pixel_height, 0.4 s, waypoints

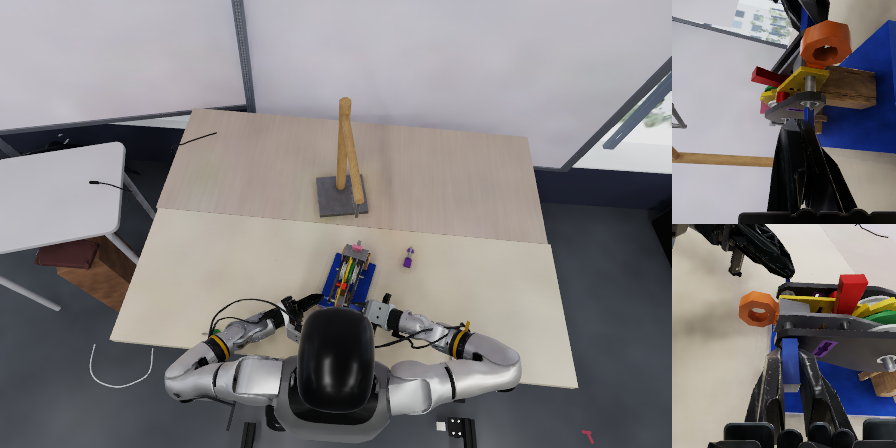R 70 956 294, -80 46 39, 30 -26 92, 10. L -20 947 317, 87 7 48, 2 98 -19, 0. Camera 1041, 2 87 49, 100 -2 0

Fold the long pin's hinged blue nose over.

R355308084500500500490 L319298081501501501500
